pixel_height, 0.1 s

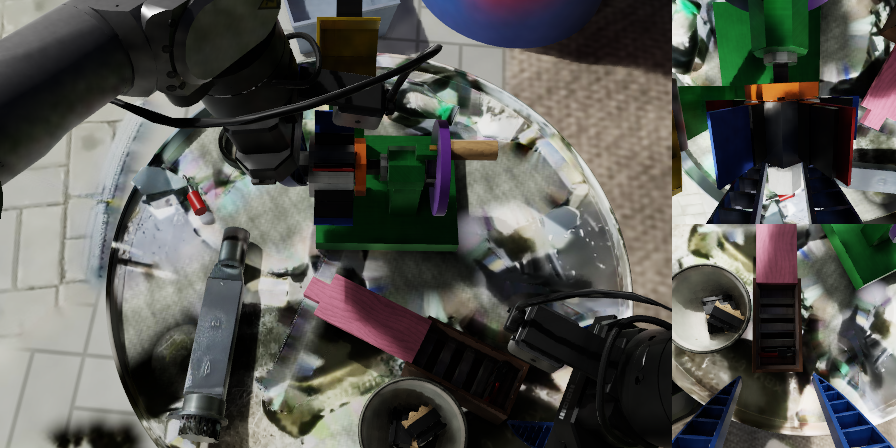R 192 718 145, -36 91 19, 46 0 89, 72. L -41 689 373, 22 97 -1, -2 -1 -100, 30. Camera 797, 0 91 41, 100 0 0

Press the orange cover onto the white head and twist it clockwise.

R537391079500500500501 L301165108500500500470
